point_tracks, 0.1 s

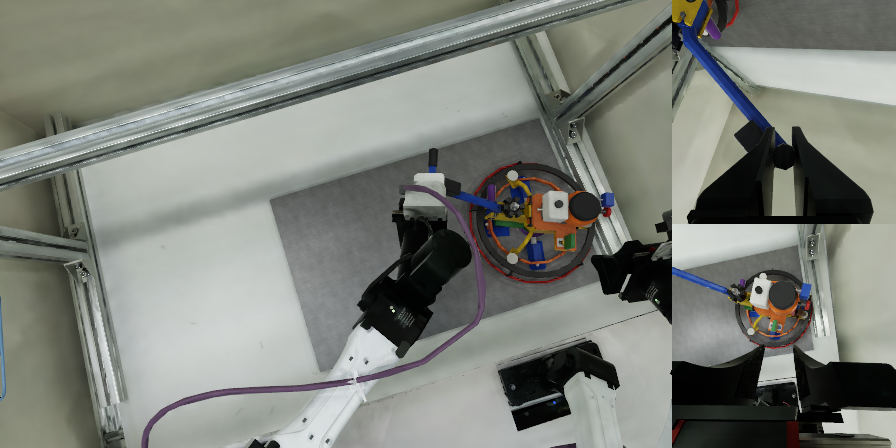R 452 54 748, -14 -60 79, 99 -12 8, 45. L 159 -23 774, 23 -75 62, -95 -3 30, 16. Camera 956, 0 -19 -98
0: (664.5, 312.5, 0.653)
1: (594.2, 259.8, 0.746)
2: (631.6, 254.7, 0.751)
10: (422.3, 268.2, 0.699)
11: (419.3, 210.3, 0.779)
12: (440.8, 210.9, 0.768)

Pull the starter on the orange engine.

0: (664.4, 312.5, 0.653)
1: (594.0, 259.8, 0.746)
2: (631.6, 254.7, 0.751)
10: (421.0, 268.5, 0.700)
11: (423.1, 211.2, 0.778)
12: (435.3, 211.5, 0.772)
